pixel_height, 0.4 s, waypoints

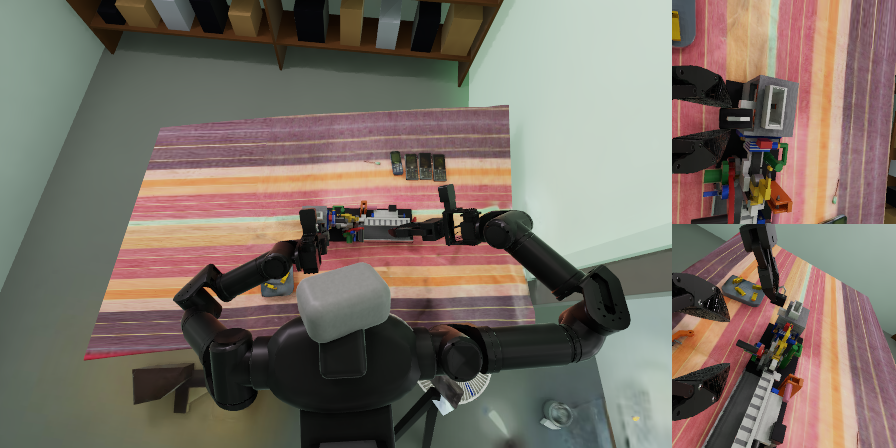R 179 1032 300, -72 67 19, 68 61 42, 48. L -80 1112 312, 3 85 53, 100 -8 6, 24. Camera 1286, -1 96 30, 100 2 0

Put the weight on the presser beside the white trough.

R395230254500500500501 L330229176497506507476
